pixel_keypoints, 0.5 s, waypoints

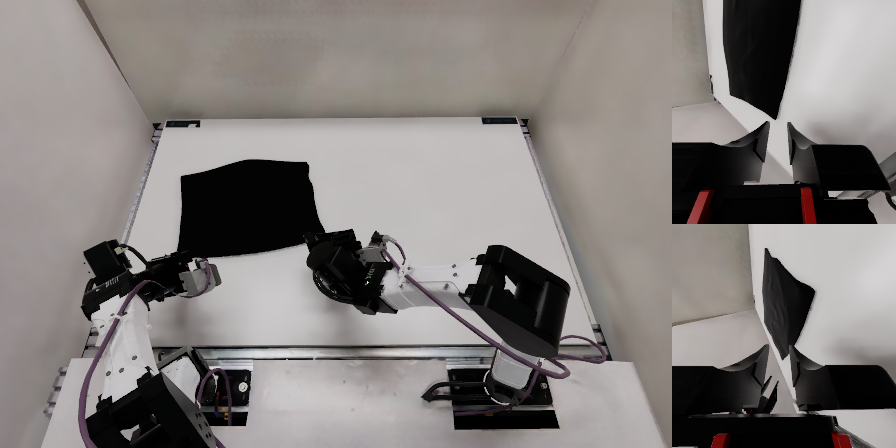R -49 40 863, -23 -49 84, 22 82 53, 29. L -333 87 841, 35 -24 90, 28 95 15, 29. Camera 859, -1 -52 -85

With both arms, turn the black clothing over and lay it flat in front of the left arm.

R489575503475513501481542505 L305591501354577501345542500
